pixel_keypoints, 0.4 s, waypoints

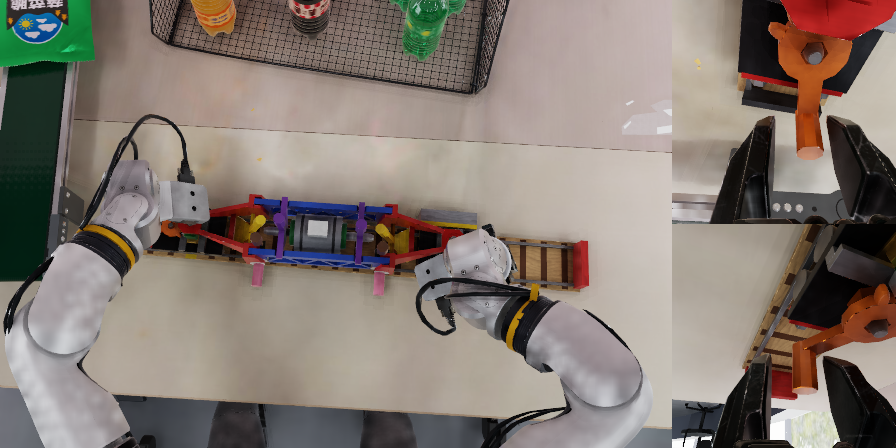R 224 59 805, 47 12 88, -24 -94 25, 28. L -270 4 822, -23 27 94, 14 96 -24, 28. Camera 850, 0 -26 -97

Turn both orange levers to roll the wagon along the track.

R642554500667572504663551495 L301463501309515505308494497
